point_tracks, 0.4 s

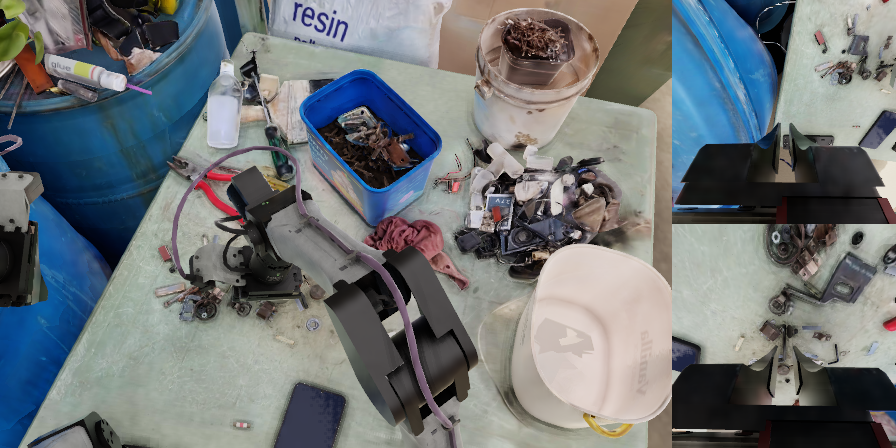R -94 110 847, -32 52 79, -19 -86 48, 22. L -390 85 682, 4 9 100, 100 7 -5, 13. Camera 815, 0 -49 -87
0: (297.7, 257.5, 0.752)
1: (279.5, 304.3, 0.837)
2: (276.1, 280.5, 0.857)
10: (-34.3, 294.2, 0.562)
11: (47.0, 290.9, 0.681)
12: (22.1, 289.1, 0.683)

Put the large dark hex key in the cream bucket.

0: (299.8, 260.0, 0.759)
1: (281.3, 307.3, 0.842)
2: (277.9, 283.5, 0.863)
10: (-33.2, 294.6, 0.561)
11: (48.1, 290.9, 0.680)
12: (23.5, 288.3, 0.682)
